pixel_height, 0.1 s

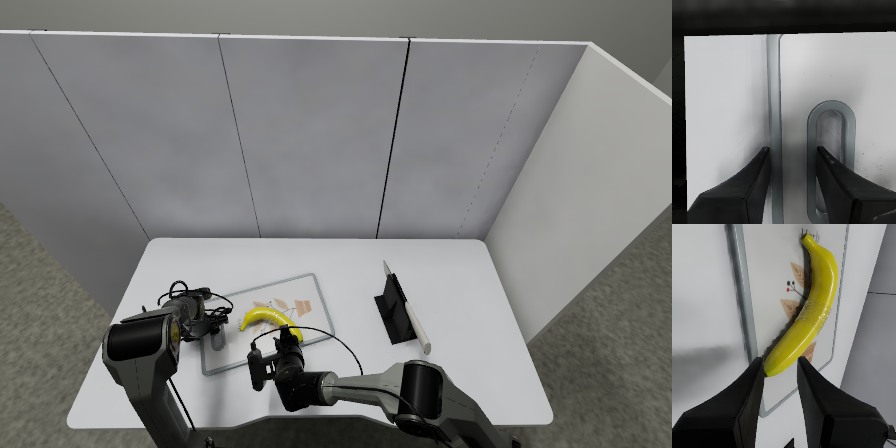R -108 856 365, -22 73 65, -19 -69 70, 27. L -347 927 431, -6 98 18, 95 0 32, 39. Camera 940, 2 73 68, 100 -2 0

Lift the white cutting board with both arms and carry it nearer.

R286346084500500500499 L206333014500500500512
